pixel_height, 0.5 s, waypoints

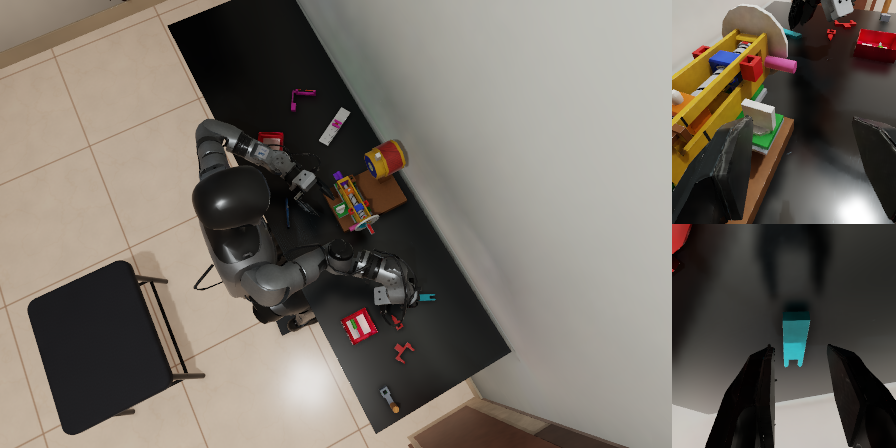R 216 1220 138, 37 93 2, -4 -1 100, 31. L -36 1146 384, 72 30 -62, -65 0 -76, 60. Camera 1257, 0 96 28, 100 0 0

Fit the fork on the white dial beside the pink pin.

R414297012500500501501 L324206111500500500501
